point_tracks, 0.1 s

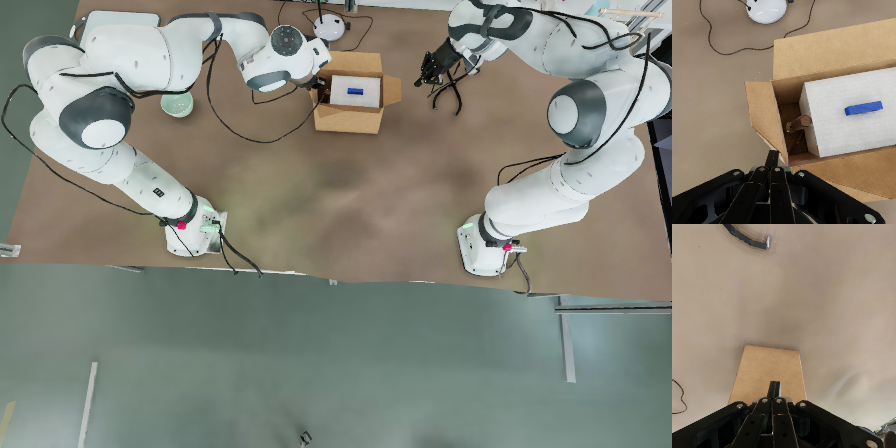R 283 -480 1158, -49 33 81, 20 94 -27, 0. L -88 -451 1111, 8 -11 99, 97 24 -5, 0. Camera 1201, 1 -26 -97
0: (445.0, 57.8, 1.061)
1: (418.0, 81.0, 1.161)
2: (419.6, 85.9, 1.156)
10: (302.7, 74.3, 0.992)
11: (312.0, 87.1, 1.111)
12: (306.1, 85.8, 1.112)

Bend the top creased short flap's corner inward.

0: (445.1, 57.9, 1.061)
1: (418.1, 81.1, 1.160)
2: (419.7, 86.0, 1.155)
10: (299.5, 74.6, 0.996)
11: (309.9, 87.3, 1.114)
12: (304.0, 85.9, 1.116)
